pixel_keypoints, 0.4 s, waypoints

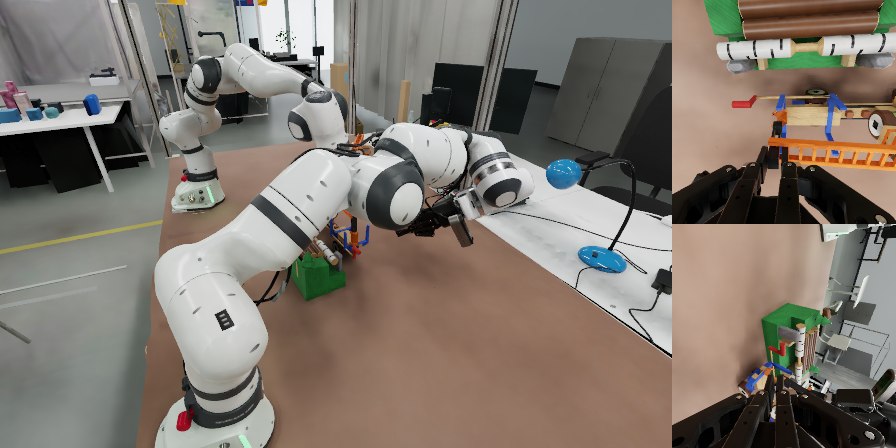R 190 20 976, -86 37 35, -50 -55 -66, 7. L 53 -43 1024, 27 78 57, -45 -42 79, 19. Camera 716, 0 -85 -53

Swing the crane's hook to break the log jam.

R604487500565513497564507503 L501400463510452462515457468
